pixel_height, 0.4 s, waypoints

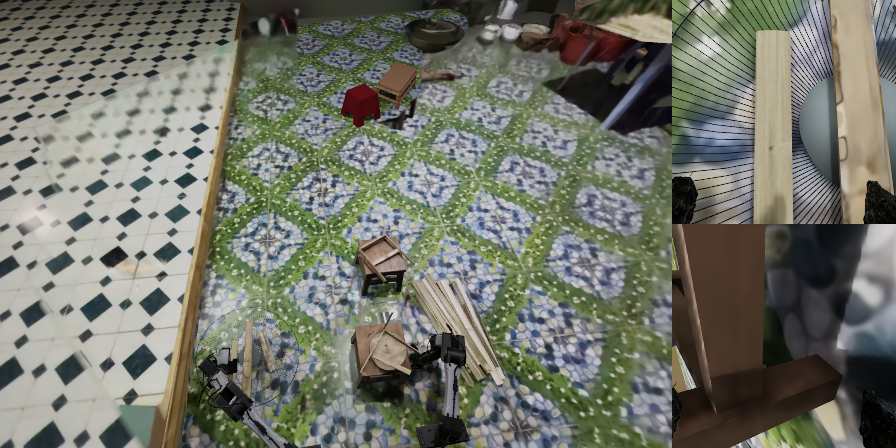R 393 1810 386, -76 60 -25, 59 80 11, 84. L -570 1780 403, -1 81 58, 100 -3 6, 79. Camera 1897, 0 81 59, 100 0 0

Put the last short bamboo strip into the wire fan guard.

R412365102499498495501 L226358145502497502501
